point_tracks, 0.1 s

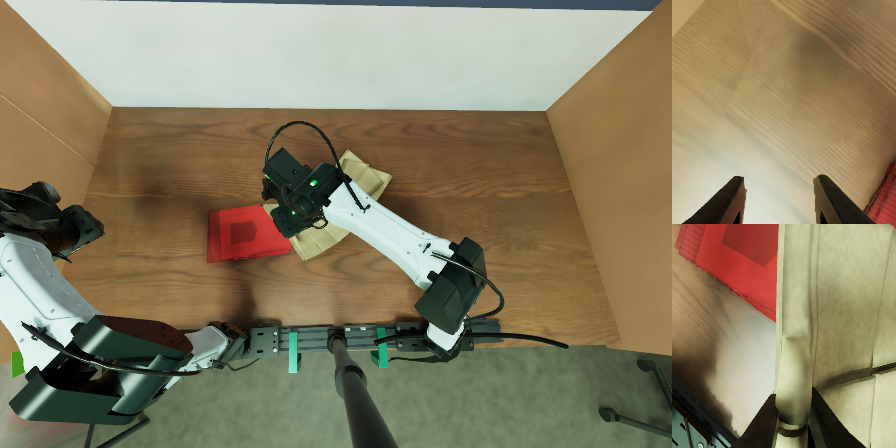R -116 7 641, -43 36 83, 72 -41 56, 12. L -520 9 561, -32 -9 94, 79 -57 21, 33. Camera 785, 4 -32 -95
0: (304.3, 206.0, 0.542)
1: (282.0, 229.6, 0.632)
2: (293.0, 224.0, 0.650)
10: (48.5, 236.1, 0.448)
11: (100.7, 221.3, 0.567)
12: (75.7, 235.9, 0.556)

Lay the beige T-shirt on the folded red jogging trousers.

0: (285.4, 190.1, 0.509)
1: (259.4, 212.0, 0.596)
2: (267.7, 210.4, 0.608)
10: (48.4, 236.2, 0.448)
11: (100.6, 221.3, 0.567)
12: (75.6, 235.9, 0.555)
